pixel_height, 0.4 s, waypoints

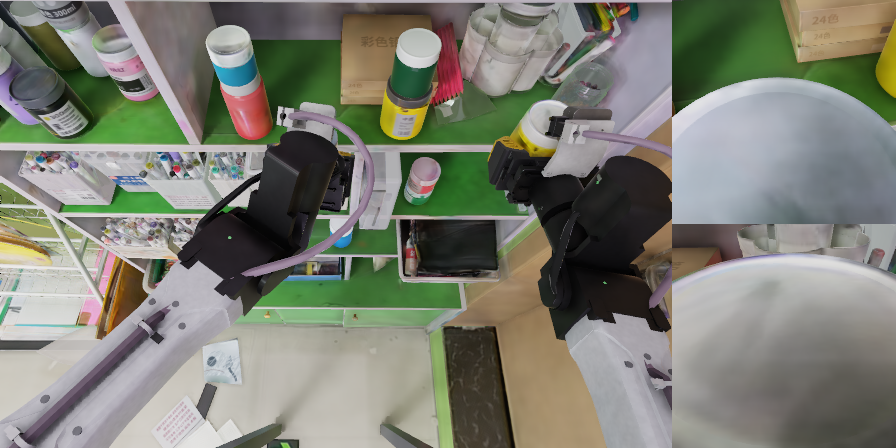R 273 428 318, 2 25 97, 100 0 -2, 64. L -30 450 316, 14 47 87, 99 2 -17, 60. Camera 1044, 0 91 42, 100 0 0

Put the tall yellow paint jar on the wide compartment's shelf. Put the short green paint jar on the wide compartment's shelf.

R531145615500500500459 L315150603502499498459
